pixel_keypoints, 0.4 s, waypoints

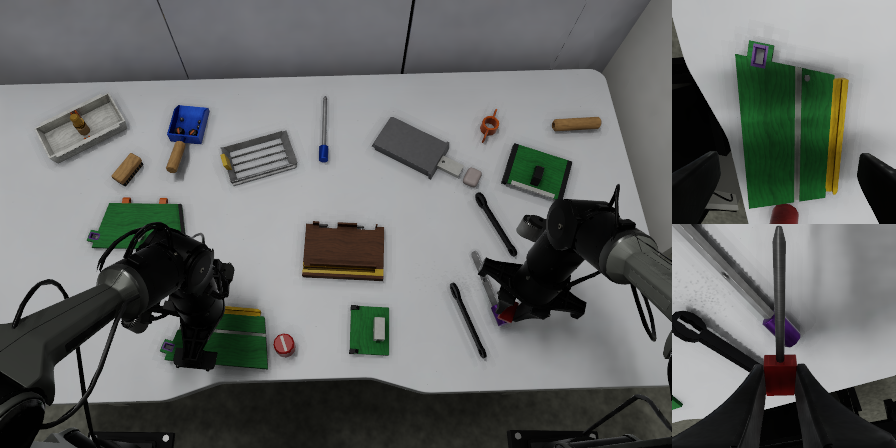R 258 124 801, -13 53 84, 90 41 -12, 20. L -182 150 798, 0 49 87, 10 -87 48, 100. Camera 853, -1 -40 -92

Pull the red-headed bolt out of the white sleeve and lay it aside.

R726571509675614509685628509 L359607500
